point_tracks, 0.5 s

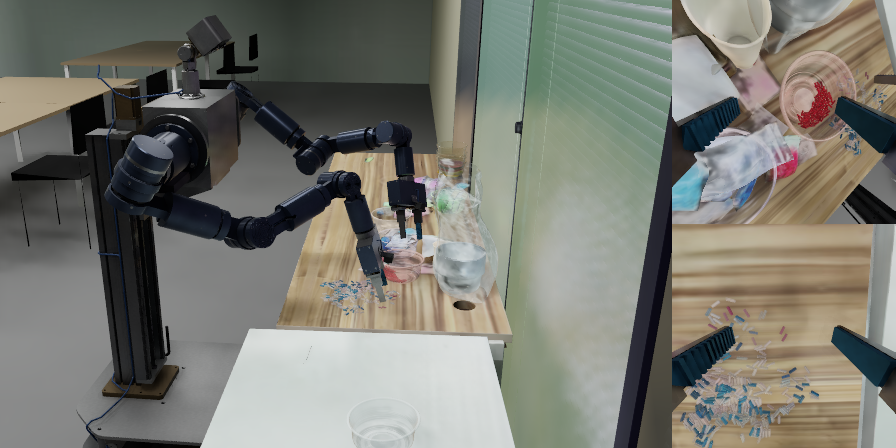R 125 174 1849, 30 91 30, -11 34 -93, 92. L 227 32 2077, 8 99 -11, -58 -4 -81, 92. Camera 854, 0 -94 -34
0: (370.2, 248.9, 1.813)
1: (383.7, 280.2, 1.901)
2: (381.8, 298.3, 1.797)
10: (407.6, 195.4, 2.091)
11: (402.0, 234.2, 2.032)
12: (420.4, 235.2, 2.123)

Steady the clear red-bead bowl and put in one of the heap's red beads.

0: (369.1, 251.7, 1.822)
1: (382.4, 289.8, 1.868)
2: (380.4, 295.0, 1.838)
10: (408.4, 200.5, 2.093)
11: (408.6, 239.6, 2.061)
12: (416.0, 240.0, 2.098)
